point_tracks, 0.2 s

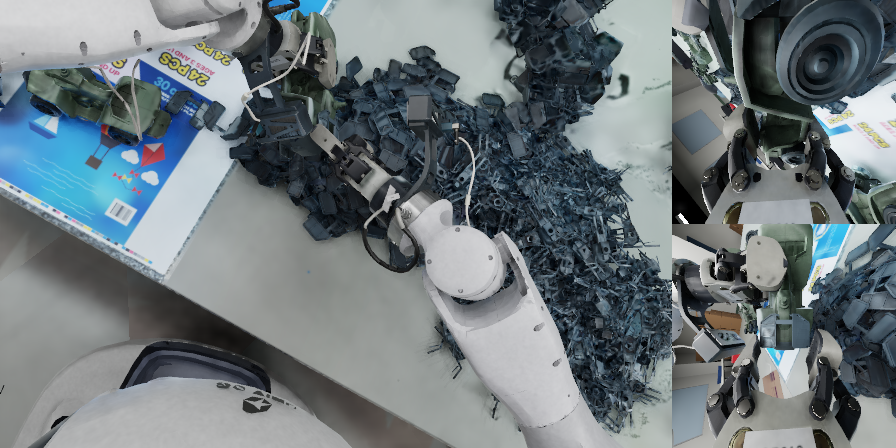R -10 -108 784, -64 -64 42, 41 17 89, 66. L -34 -199 812, 46 17 87, -89 9 45, 62. Camera 882, 22 -23 -95
0: (391.4, 198.3, 0.734)
1: (313.7, 130.2, 0.745)
2: (341.9, 149.5, 0.822)
10: (259.1, 36.6, 0.708)
11: (284.5, 81.9, 0.831)
12: (337.5, 69.4, 0.793)

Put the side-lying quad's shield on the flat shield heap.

0: (410.3, 197.9, 0.723)
1: (338.7, 133.3, 0.753)
2: (352.9, 143.6, 0.793)
10: (259.2, 36.5, 0.708)
11: (297.0, 78.9, 0.822)
12: (324.1, 72.5, 0.803)
